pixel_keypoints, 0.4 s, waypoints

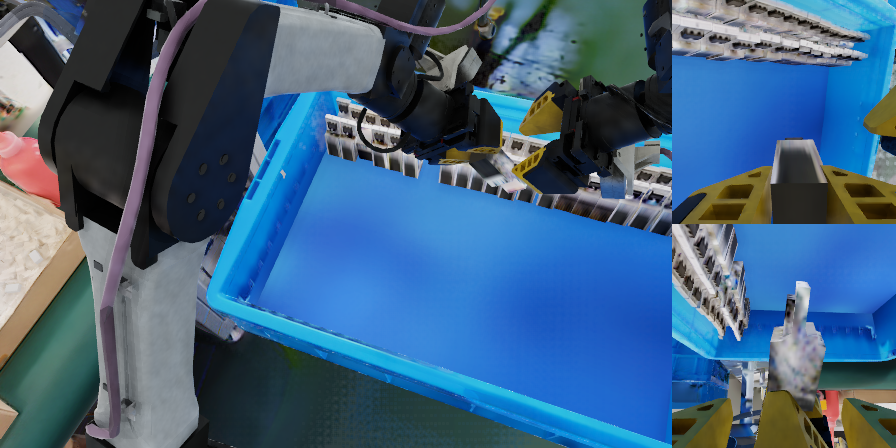R 219 -85 597, -58 18 80, -28 87 -40, 55. L 175 -90 626, 78 32 54, 61 -19 -77, 23. Camera 745, -14 -45 -88

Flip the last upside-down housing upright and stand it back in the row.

R793345510693359512683442507 L574321505653382516639390488
